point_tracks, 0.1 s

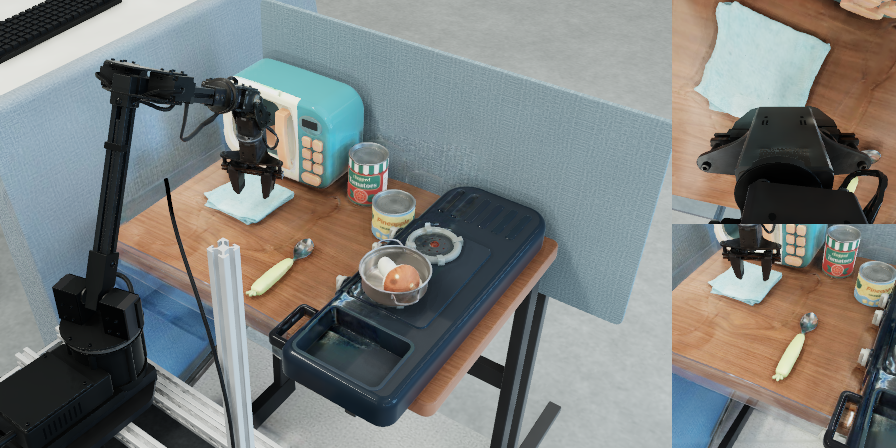R -130 -59 1366, 1 77 64, 96 17 -22, 41. Camera 841, 1 -79 -61
0: (247.7, 122.0, 1.290)
1: (235.3, 183.4, 1.373)
2: (271.4, 189.7, 1.359)

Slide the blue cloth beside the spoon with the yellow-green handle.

0: (239.8, 119.3, 1.314)
1: (226.9, 181.6, 1.394)
2: (264.2, 186.1, 1.384)
